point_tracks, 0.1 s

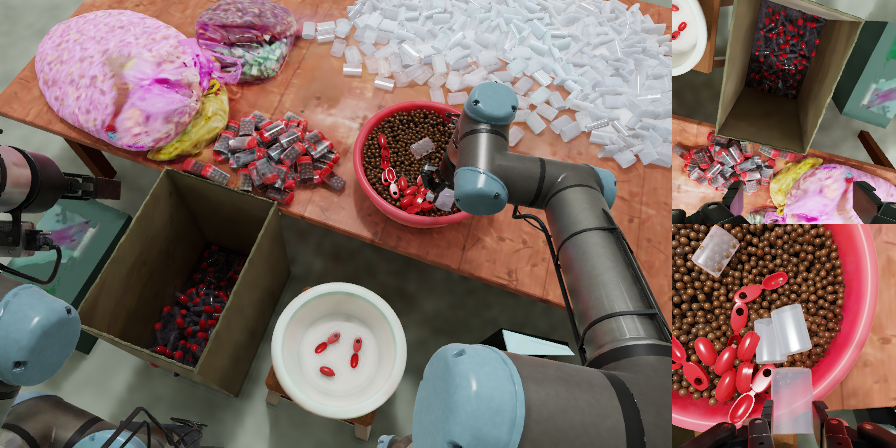R 229 -50 976, -2 43 90, 91 38 -17, 35. L -370 -52 692, 2 -1 100, -100 -7 1, 88. Camera 1014, 2 -44 -90
0: (460.1, 169.4, 0.868)
1: (433.0, 195.4, 0.981)
2: (457.9, 205.2, 0.972)
10: (32.6, 182.9, 0.572)
11: (50.6, 186.9, 0.693)
12: (122.3, 191.6, 0.691)

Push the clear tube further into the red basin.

0: (459.3, 167.7, 0.870)
1: (440.1, 196.8, 0.980)
2: (449.2, 200.4, 0.977)
